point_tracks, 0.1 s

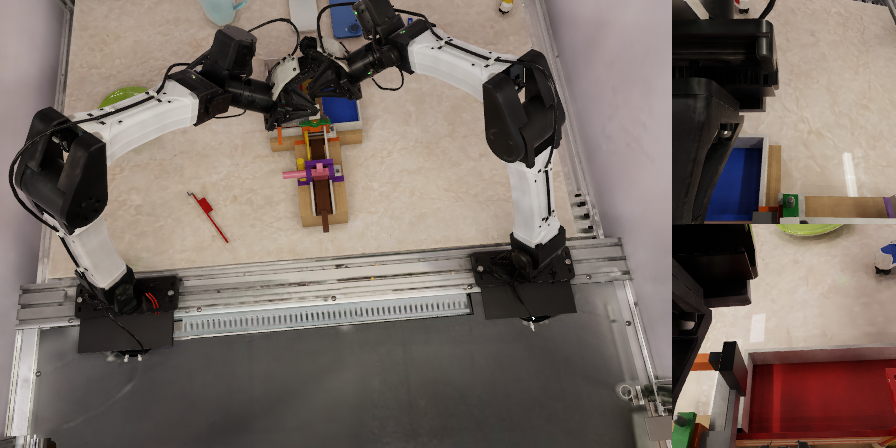R -45 -269 903, -85 31 43, -10 -89 44, 12. L -47 -222 868, 86 9 50, 16 88 -44, 8. Camera 912, 0 -28 -96
0: (366.1, 62.1, 0.852)
1: (314.3, 96.1, 0.896)
2: (313.0, 83.8, 0.911)
10: (252.3, 94.9, 0.809)
11: (312.7, 114.6, 0.862)
12: (310.7, 103.6, 0.874)

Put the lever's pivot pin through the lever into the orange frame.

0: (366.0, 62.1, 0.852)
1: (314.0, 93.7, 0.899)
2: (313.2, 86.2, 0.908)
10: (252.6, 97.3, 0.808)
11: (312.7, 113.1, 0.865)
12: (310.7, 105.2, 0.874)
